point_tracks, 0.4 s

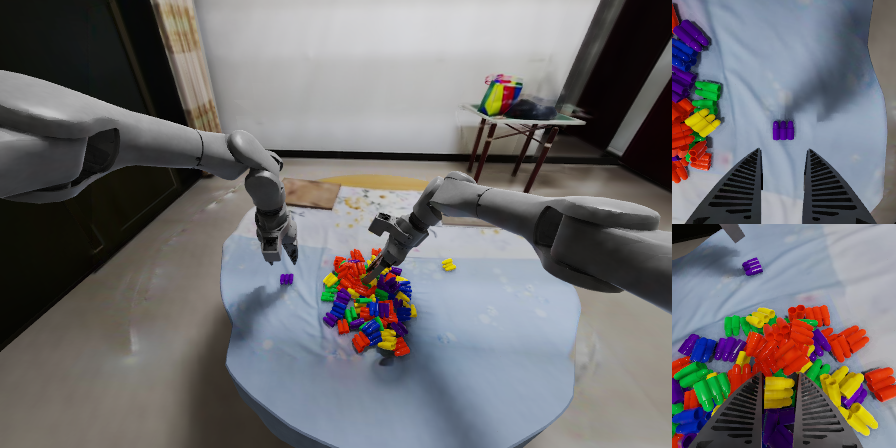R 101 158 843, -45 67 58, 34 -48 81, 44. L -159 109 814, -4 62 79, -100 1 -6, 57. Base. Camera 664, 0 -81 -58
0: (390.5, 251.1, 0.773)
1: (365.9, 281.5, 0.817)
2: (370.8, 268.6, 0.869)
10: (277.9, 237.1, 0.719)
11: (270.0, 260.4, 0.812)
12: (295.9, 260.0, 0.816)
base: (0.000, 0.000, 0.000)

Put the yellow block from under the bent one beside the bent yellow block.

0: (389.8, 251.3, 0.773)
1: (367.0, 277.1, 0.835)
2: (368.6, 273.1, 0.851)
10: (277.9, 237.1, 0.719)
11: (269.7, 260.4, 0.812)
12: (296.2, 260.0, 0.816)
base: (0.000, 0.000, -0.001)
